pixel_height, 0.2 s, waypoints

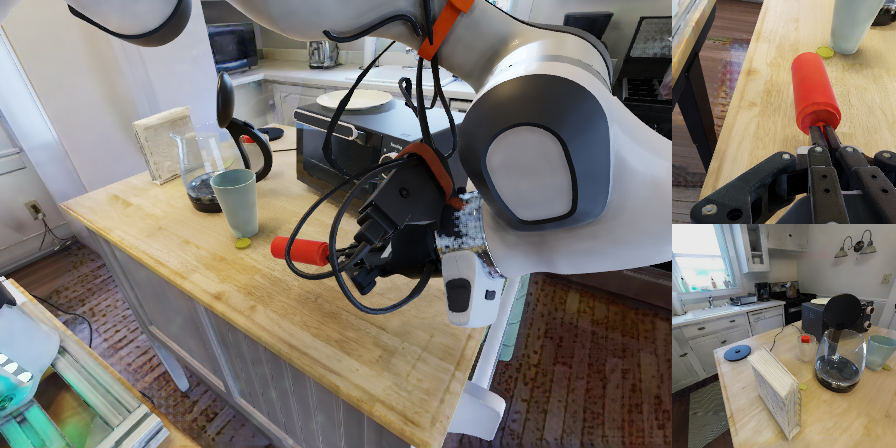R -10 293 358, -73 50 47, 50 -8 86, 5. Camera 399, -2 55 83, 100 4 0

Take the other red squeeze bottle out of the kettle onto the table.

R368308049500510518496
